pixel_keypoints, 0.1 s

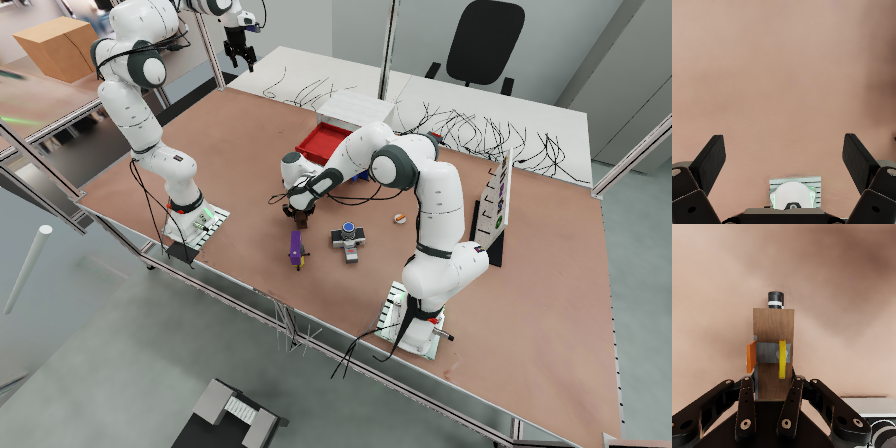R -158 -25 1282, 0 59 80, 99 -11 8, 49. L -410 -685 1265, -2 62 79, 87 40 -29, 88. Camera 1069, 0 -59 -81

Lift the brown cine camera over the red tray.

R462460483462488485468486483
